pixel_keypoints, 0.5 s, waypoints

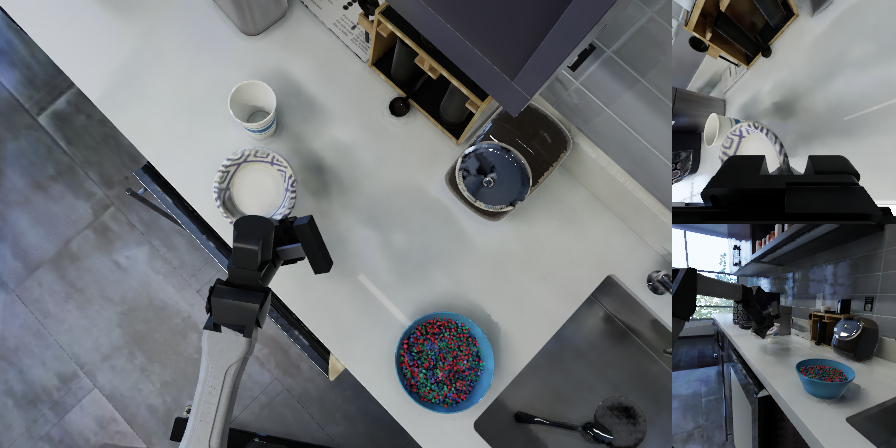R -121 2 937, 26 -50 82, 36 84 40, 12. Camera 1178, 0 -19 -98

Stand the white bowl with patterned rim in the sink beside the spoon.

R504615437536553441538569436
